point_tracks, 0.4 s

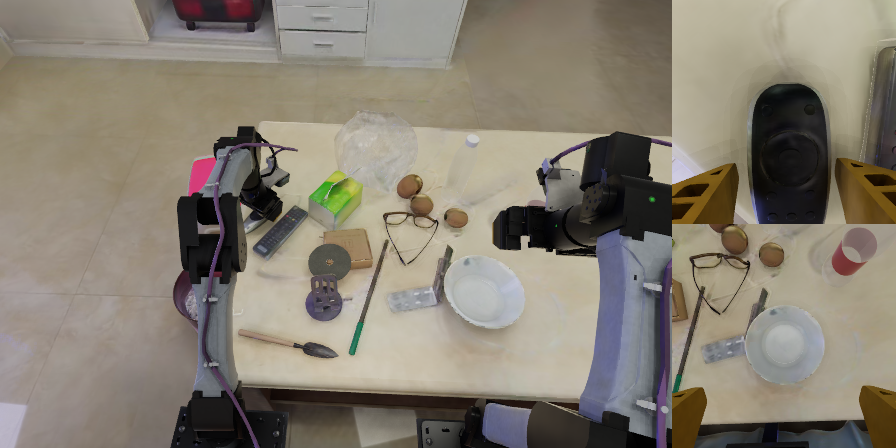R 325 21 635, 2 14 99, 100 6 -2, 93. L -189 -37 1004, 7 47 88, 82 48 -32, 55. Camera 827, 1 -57 -82
0: (578.5, 226.5, 0.517)
1: (499.5, 234.4, 0.637)
2: (569.2, 238.8, 0.634)
10: (250.8, 183.8, 0.898)
11: (274.2, 216.5, 0.992)
12: (252.4, 203.1, 1.016)

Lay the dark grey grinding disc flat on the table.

10: (240.4, 164.7, 0.830)
11: (271.9, 198.4, 0.923)
12: (247.7, 187.2, 0.949)
